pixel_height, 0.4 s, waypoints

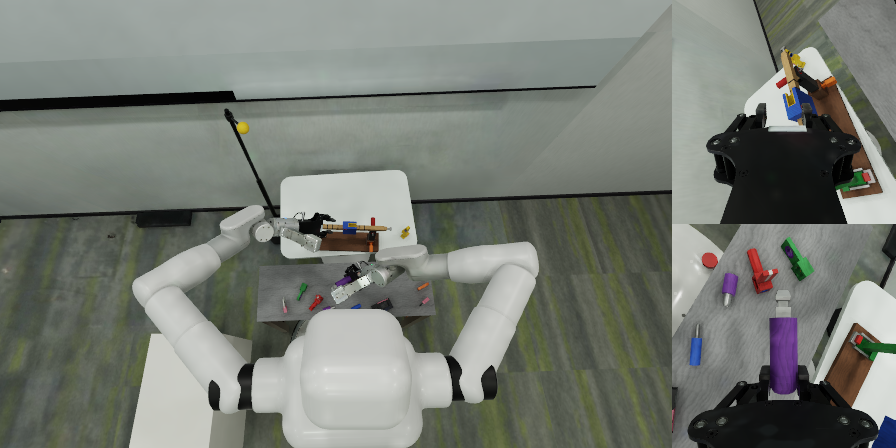R 27 1168 271, -42 90 13, -47 -33 82, 21. L -43 1077 433, 78 57 25, -23 63 -74, 36. Camera 1368, -2 93 38, 100 2 0

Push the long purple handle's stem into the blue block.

R348252310528456510479 L326237319543521480499
